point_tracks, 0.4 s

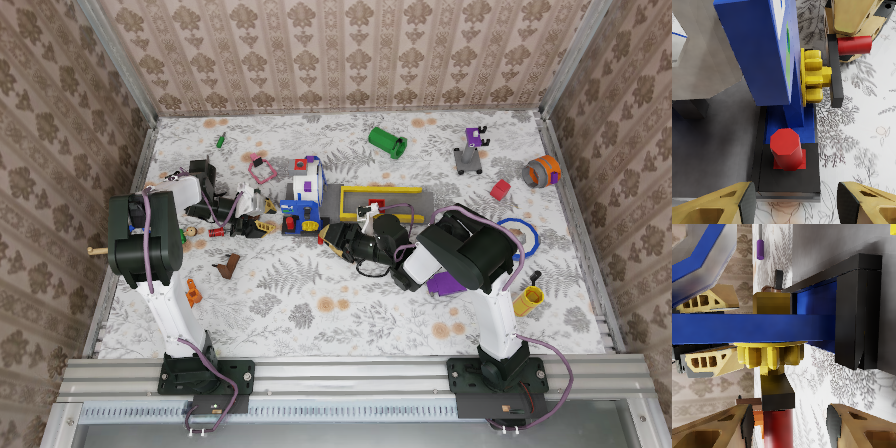R -22 34 1016, -88 -20 44, 31 47 83, 34. L -157 -11 1022, 88 18 44, 0 92 -38, 38. Camera 948, -3 -49 -87
0: (373.0, 249.2, 0.964)
1: (323.2, 233.0, 0.994)
2: (330.6, 243.0, 1.039)
10: (220.9, 209.5, 0.969)
11: (270.1, 230.5, 1.010)
12: (271.5, 208.3, 1.033)

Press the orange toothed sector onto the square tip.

0: (374.2, 249.1, 0.955)
1: (323.4, 232.8, 0.981)
2: (330.7, 242.9, 1.028)
10: (220.9, 209.5, 0.969)
11: (270.2, 230.5, 1.010)
12: (271.5, 208.3, 1.033)
